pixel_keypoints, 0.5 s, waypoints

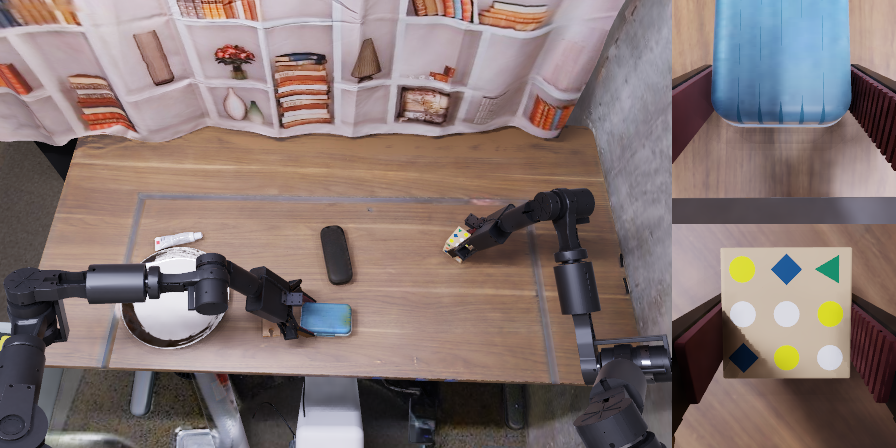R 313 52 1459, -27 24 93, 64 -68 36, 55. L -61 224 1367, 49 41 77, -3 89 -46, 73. Camera 1340, 1 -47 -88

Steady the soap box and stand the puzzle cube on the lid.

R642509464610542467625512466 L446617500474667501476615499
